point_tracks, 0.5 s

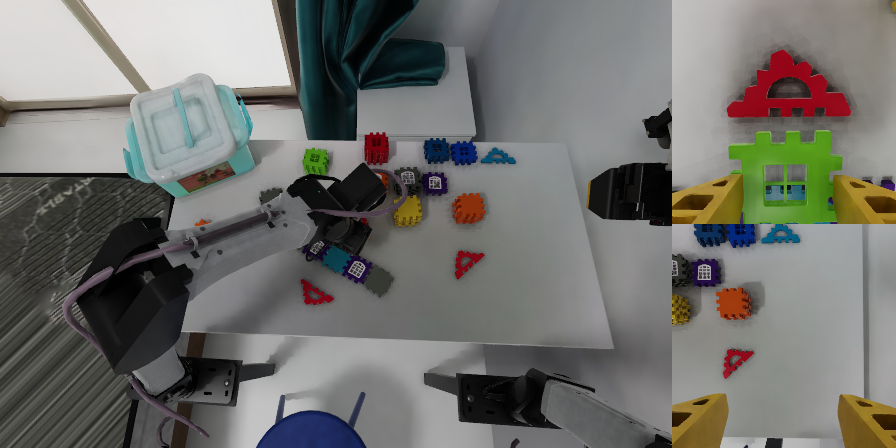R 375 -37 450, 4 -7 100, 100 4 -3, 55. L 21 17 712, 18 14 97, 85 47 -23, 43. Camera 719, -4 -36 -93
0: (723.7, 195.0, 0.331)
1: (594.5, 194.8, 0.451)
2: (653.5, 196.9, 0.449)
10: (335.6, 224.5, 0.595)
11: (359.6, 239.8, 0.705)
12: (333.4, 225.3, 0.719)

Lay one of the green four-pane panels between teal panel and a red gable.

0: (723.7, 194.9, 0.331)
1: (594.2, 194.7, 0.451)
2: (653.9, 196.9, 0.449)
10: (335.2, 228.3, 0.596)
11: (355.5, 241.2, 0.708)
12: (335.5, 230.3, 0.718)
